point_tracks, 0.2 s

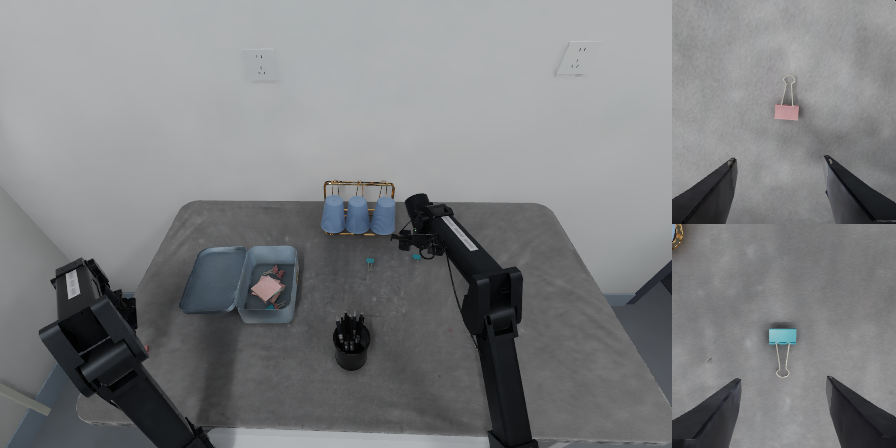R 249 78 1004, 12 38 92, 97 14 -18, 49. L -495 273 824, 4 71 70, -39 -64 67, 50. Camera 854, -2 -71 -71
0: (424.0, 235.9, 0.894)
1: (407.5, 248.2, 1.011)
2: (430.9, 251.7, 0.998)
10: (109.1, 309.0, 0.740)
11: (134.4, 323.2, 0.847)
12: (134.1, 347.5, 0.801)

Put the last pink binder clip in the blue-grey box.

0: (424.0, 235.9, 0.894)
1: (407.4, 248.1, 1.011)
2: (431.1, 251.7, 0.998)
10: (118.0, 317.8, 0.774)
11: (141.4, 330.4, 0.882)
12: (140.4, 354.7, 0.834)
